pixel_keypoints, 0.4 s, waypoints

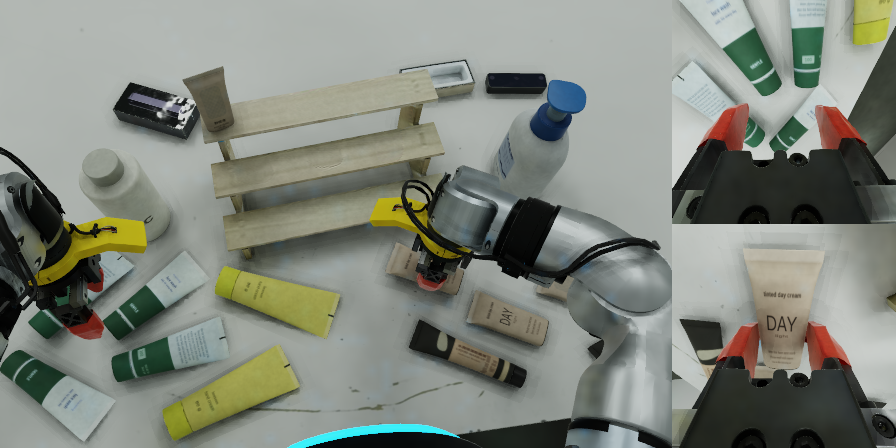R 120 60 651, -4 51 86, 36 -79 49, 35. L -261 90 561, 7 62 78, 30 73 -61, 56. Camera 639, 0 -41 -91

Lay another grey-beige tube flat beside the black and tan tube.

R618497509588606501602539511 L204526500262667503261586498
